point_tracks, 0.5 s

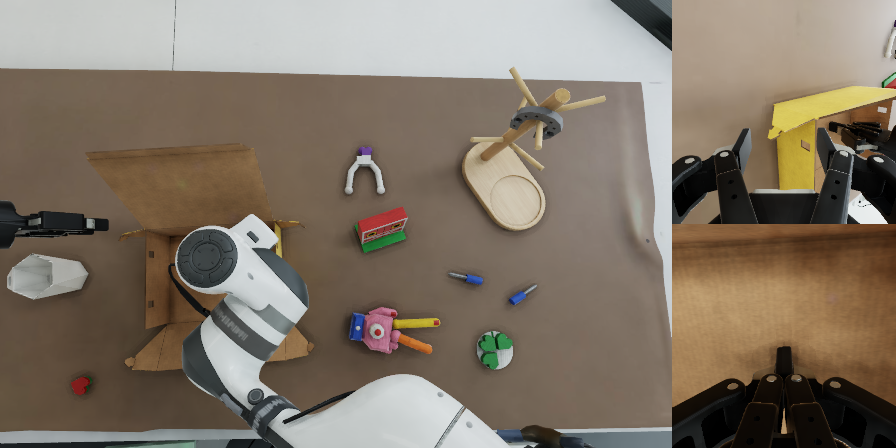R -206 94 725, -18 16 97, 98 -1 18, 0. L -436 6 622, 58 4 81, 81 -11 -58, 62. Camera 751, 2 -15 -99
0: (231.9, 266.1, 0.608)
1: (233.7, 268.4, 0.723)
2: (243.6, 268.1, 0.727)
10: (6.0, 224.8, 0.524)
11: (105.7, 224.8, 0.598)
12: (87.3, 229.5, 0.645)

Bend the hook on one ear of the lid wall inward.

0: (234.0, 264.2, 0.626)
1: (235.9, 266.7, 0.741)
2: (245.6, 266.4, 0.744)
10: (18.6, 237.7, 0.537)
11: (101.4, 239.1, 0.643)
12: (94.7, 241.1, 0.650)
